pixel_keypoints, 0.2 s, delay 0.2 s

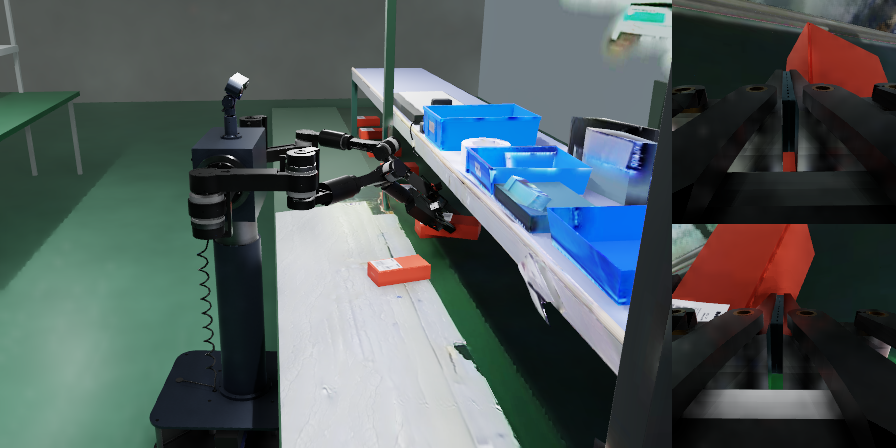R 384 15 2188, 73 45 50, 7 69 -72, 0. L 420 -35 2291, 74 64 -20, -22 -5 -97, 0. Base. Camera 873, 0 -94 -34

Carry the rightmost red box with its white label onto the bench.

R590482500 L593453500 B489486479
